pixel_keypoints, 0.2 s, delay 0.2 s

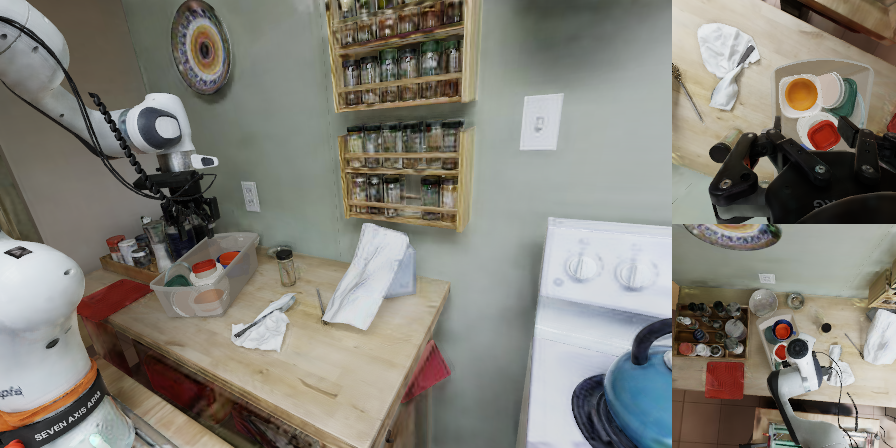R -359 34 849, 12 96 26, -98 8 18, 72. Camera 508, -10 -93 -35

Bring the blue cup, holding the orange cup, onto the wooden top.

R360447590383508605353510583
